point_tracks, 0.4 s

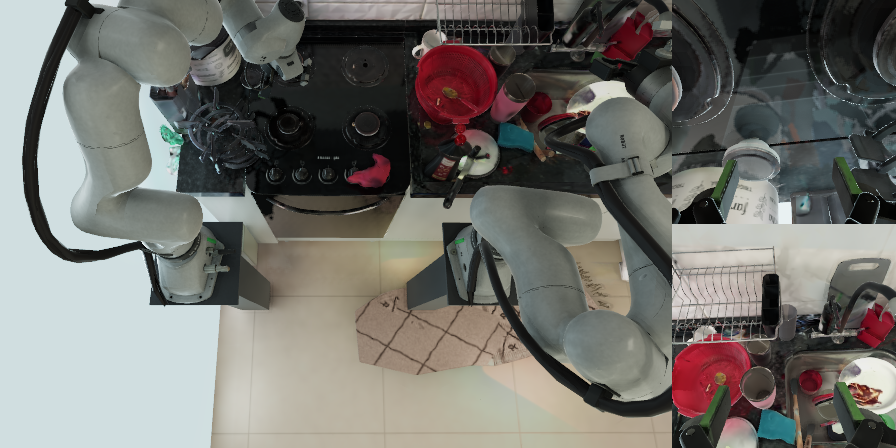R 615 -369 924, -1 -66 75, 100 1 2, 90. L -226 -437 1315, -35 22 91, -10 96 -27, 84. Camera 1227, 1 -27 -96
0: (646.1, 78.4, 0.834)
1: (590.6, 56.2, 0.923)
2: (640.1, 56.9, 0.925)
10: (272.0, 62.7, 1.205)
11: (261.4, 99.0, 1.301)
12: (266.4, 70.1, 1.329)

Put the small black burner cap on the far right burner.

10: (268.3, 54.1, 1.219)
11: (254.6, 89.5, 1.311)
12: (259.6, 61.0, 1.338)
